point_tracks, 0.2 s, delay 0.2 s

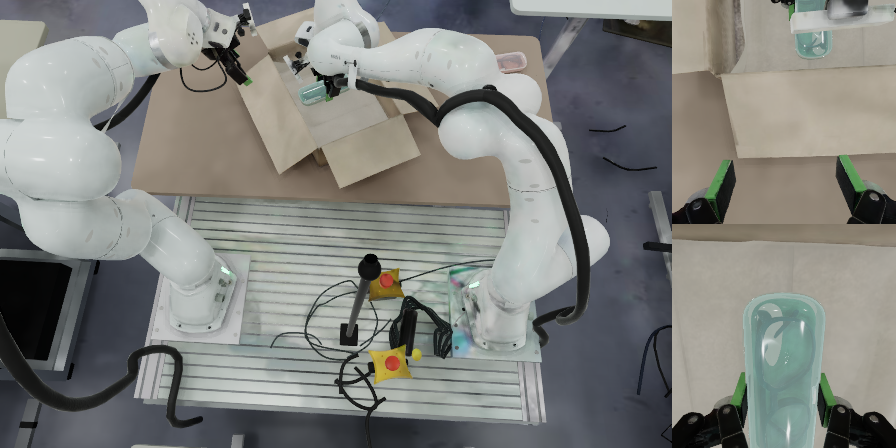R -33 -398 1294, -9 40 91, -43 -84 32, 60. L -245 -405 1151, 33 17 93, 44 84 -31, 87. Camera 1095, 0 -35 -94
0: (327.7, 60.1, 1.185)
1: (330.6, 100.2, 1.282)
2: (319.1, 80.2, 1.307)
10: (216.6, 45.7, 1.040)
11: (250.8, 85.9, 1.134)
12: (235.8, 56.2, 1.168)

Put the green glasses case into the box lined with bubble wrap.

0: (328.5, 60.3, 1.187)
1: (332.6, 102.7, 1.281)
2: (318.3, 77.8, 1.313)
10: (216.7, 45.8, 1.040)
11: (250.8, 85.9, 1.134)
12: (235.9, 56.2, 1.168)
